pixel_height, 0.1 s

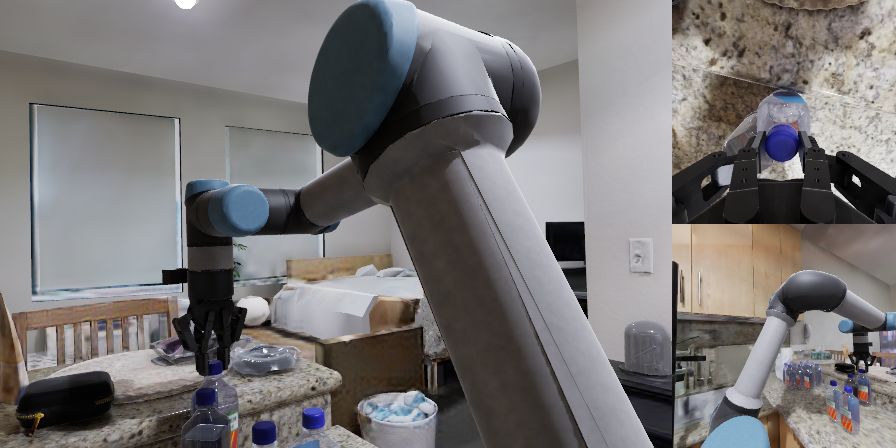R -213 216 767, 1 100 0, 65 0 76, 30. Camera 422, 0 -1 100, 100 3 0

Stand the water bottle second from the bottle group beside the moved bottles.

R236360207500505501501
